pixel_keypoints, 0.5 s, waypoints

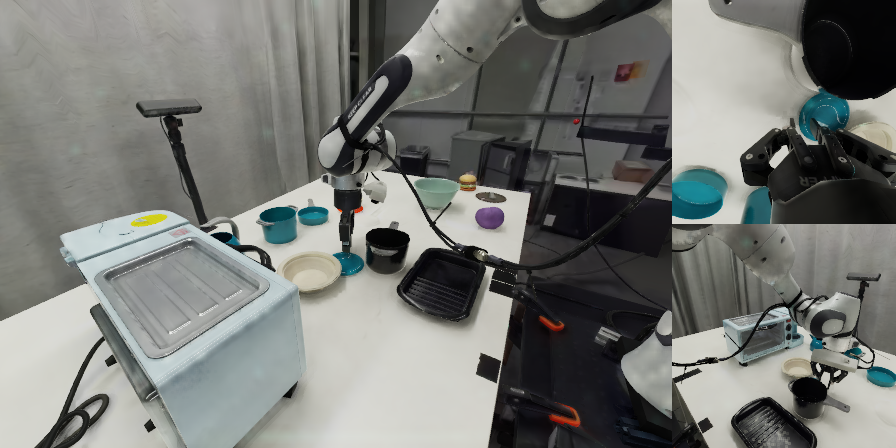R 31 62 787, 1 94 33, -17 33 -93, 33. Camera 443, -3 -89 -45

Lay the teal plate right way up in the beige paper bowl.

R511480496512535491511545501
